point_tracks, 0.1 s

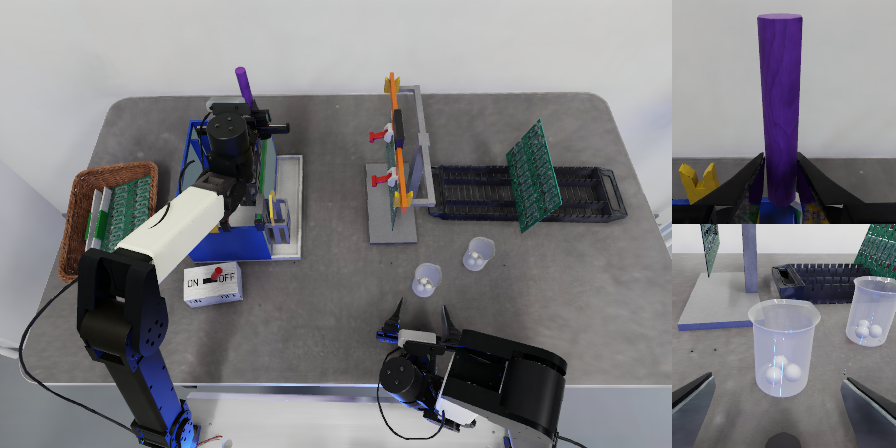R 174 165 841, 18 -76 62, 98 15 -10, 78. L -171 -231 828, -1 -77 64, 100 -2 -1, 18. Camera 870, -2 -48 -88
0: (419.8, 365.0, 0.766)
1: (398.7, 302.5, 0.846)
2: (448.1, 310.8, 0.836)
10: (240.7, 146.2, 0.752)
11: (258.6, 106.2, 0.828)
12: (239.4, 106.6, 0.829)

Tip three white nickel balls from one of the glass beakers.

0: (419.8, 365.0, 0.766)
1: (398.7, 302.4, 0.845)
2: (448.0, 310.7, 0.836)
10: (232.4, 146.2, 0.752)
11: (246.3, 105.6, 0.827)
12: (236.0, 105.9, 0.827)
